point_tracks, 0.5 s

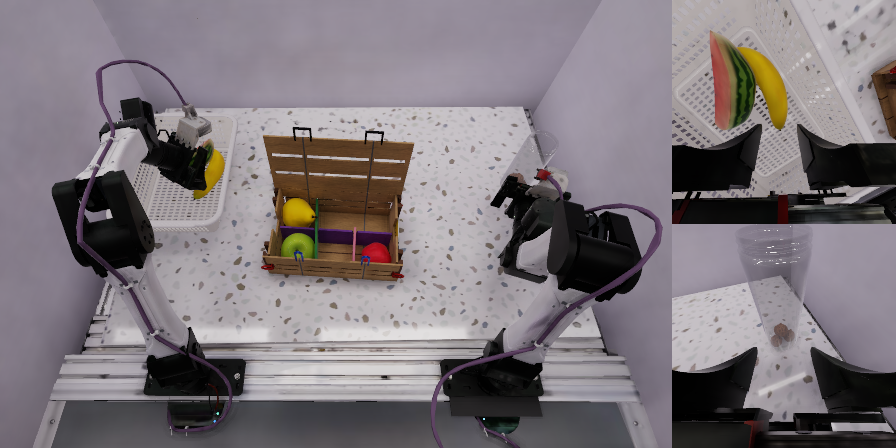R 459 -79 942, 33 -75 58, 94 30 -15, 86. L -352 -115 957, 34 5 94, 82 48 -32, 57. Camera 850, 0 -50 -87
0: (520.7, 228.6, 0.873)
1: (501.4, 185.5, 0.950)
2: (545.5, 198.0, 0.934)
10: (157.1, 169.3, 0.845)
11: (205.5, 184.8, 0.945)
12: (183.9, 171.3, 0.970)

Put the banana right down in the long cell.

0: (520.7, 228.6, 0.872)
1: (501.3, 185.5, 0.950)
2: (545.7, 198.1, 0.934)
10: (173.1, 170.6, 0.888)
11: (217.4, 184.9, 0.990)
12: (196.4, 172.1, 1.013)
